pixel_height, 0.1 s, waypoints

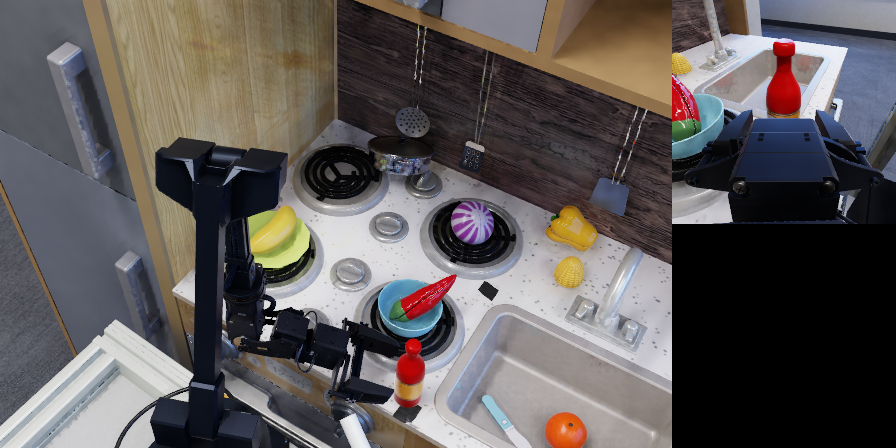R 50 821 486, 95 27 -16, -16 -1 -99, 52. Camera 874, 0 76 65, 100 0 0

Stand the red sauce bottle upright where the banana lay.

R372360073503500518501
